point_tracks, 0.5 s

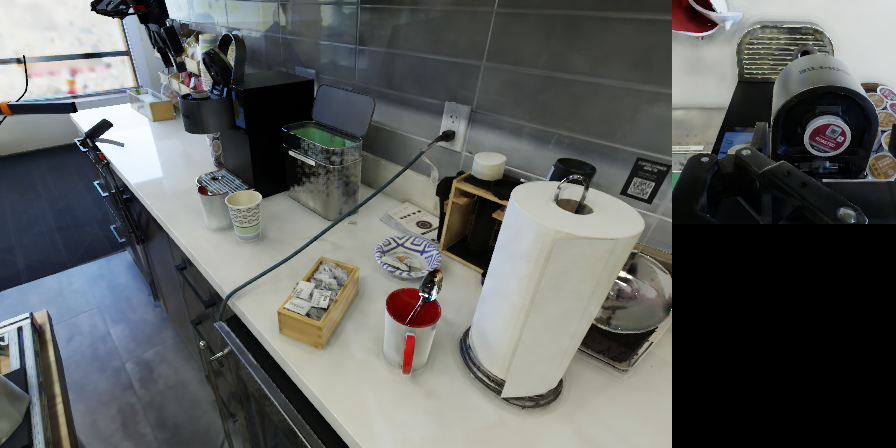R -409 -395 930, 15 75 64, -66 -41 63, 88. Camera 534, 1 -85 -53
0: (154.8, 17.7, 0.853)
1: (184.8, 73.1, 0.895)
2: (169.0, 67.2, 0.964)

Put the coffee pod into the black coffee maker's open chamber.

0: (155.3, 16.5, 0.854)
1: (185.2, 71.9, 0.897)
2: (169.3, 66.0, 0.965)
